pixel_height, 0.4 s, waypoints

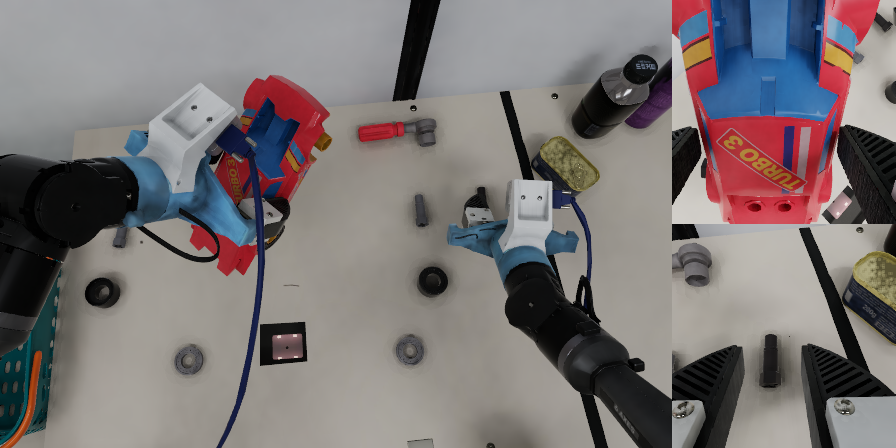R 236 654 263, 8 62 78, 100 -2 -8, 39. L -112 495 230, 39 81 44, 76 -2 -65, 93. Camera 723, -1 94 33, 100 1 0

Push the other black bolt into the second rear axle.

R491208051497500502501 L244181228500500500461
